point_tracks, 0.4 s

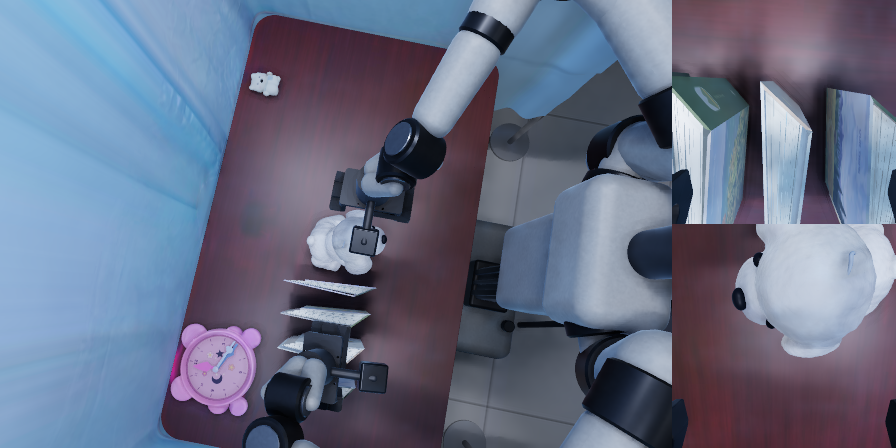R 62 -25 829, 1 32 95, -98 -18 7, 89. L 5 241 802, 34 18 92, -12 98 -15, 88. Camera 1085, -1 -15 -99
0: (374.6, 183.1, 0.716)
1: (399.8, 215.2, 0.825)
2: (340.5, 204.7, 0.833)
10: (311.9, 369.4, 0.691)
11: (335.0, 393.6, 0.794)
12: (342.3, 330.1, 0.810)

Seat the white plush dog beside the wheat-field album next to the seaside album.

done
